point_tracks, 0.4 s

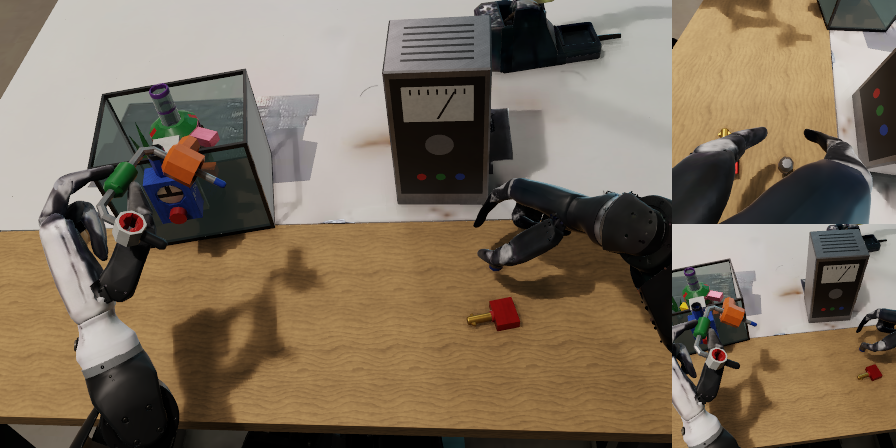R 166 17 799, -70 41 59, -1 -83 56, 34, tips -19 74 181, -21 132 190, -26 87 129, -44 91 126, -64 96 121. L -189 -39 615, 55 -83 0, -82 -54 -21, 17, tips 10 99 157, 9 149 162, 19 114 109, 37 109 105, 54 114 103. Camera 710, -14 -63 -76
0: (576.0, 193.3, 0.728)
1: (484.6, 259.1, 0.784)
2: (478.5, 219.2, 0.814)
3: (-0.019, 0.074, 0.181)
4: (-0.021, 0.132, 0.190)
5: (-0.026, 0.087, 0.129)
6: (-0.044, 0.091, 0.126)
7: (-0.064, 0.096, 0.121)
10: (45.3, 293.2, 0.615)
11: (101.8, 167.4, 0.611)
12: (139.3, 190.9, 0.619)
13: (0.010, 0.099, 0.157)
14: (0.009, 0.149, 0.162)
15: (0.019, 0.114, 0.109)
16: (0.037, 0.109, 0.105)
17: (0.054, 0.114, 0.103)

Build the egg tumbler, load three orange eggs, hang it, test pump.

0: (589.4, 187.3, 0.738)
1: (505.2, 259.2, 0.795)
2: (497.5, 222.5, 0.827)
4: (-0.021, 0.131, 0.190)
10: (45.3, 293.2, 0.615)
11: (110.6, 172.9, 0.613)
12: (130.6, 185.5, 0.617)
16: (0.036, 0.109, 0.105)
